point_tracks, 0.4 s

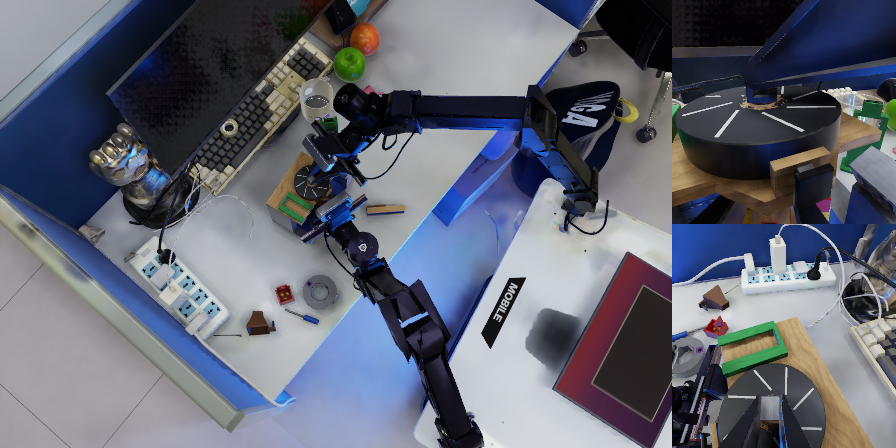R -46 -97 1235, -69 63 35, -60 -77 22, 12. L -47 -70 1299, -59 -79 19, 81 -56 18, 26. Camera 1332, 0 -27 -96
0: (354.3, 138.2, 1.193)
1: (318.6, 183.4, 1.231)
2: (309.6, 171.8, 1.238)
10: (346.7, 235.2, 1.277)
11: (322.9, 186.4, 1.303)
12: (305.9, 197.9, 1.295)

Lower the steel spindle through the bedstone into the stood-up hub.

0: (354.8, 138.8, 1.195)
1: (321.1, 186.4, 1.232)
2: (307.9, 169.4, 1.242)
10: (346.7, 235.2, 1.277)
11: (320.3, 188.1, 1.302)
12: (308.4, 196.2, 1.297)
